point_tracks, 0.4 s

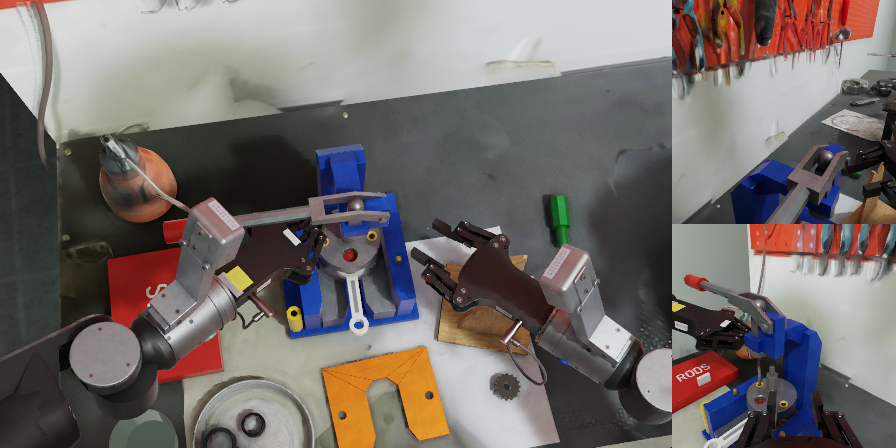R 103 21 796, -79 -51 33, 60 -75 29, 32. L -17 -7 799, 70 -53 49, 69 67 -26, 4. Camera 918, 0 -36 -93
0: (533.8, 306.5, 0.756)
1: (419.8, 262.7, 0.788)
2: (447.7, 225.6, 0.803)
10: (233.8, 281.5, 0.741)
11: (328.3, 225.4, 0.796)
12: (312.5, 209.9, 0.802)

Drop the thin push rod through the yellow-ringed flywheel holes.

0: (533.8, 306.5, 0.756)
1: (419.6, 262.8, 0.788)
2: (447.7, 225.4, 0.803)
10: (234.5, 282.3, 0.743)
11: (327.1, 225.4, 0.800)
12: (314.2, 212.8, 0.805)
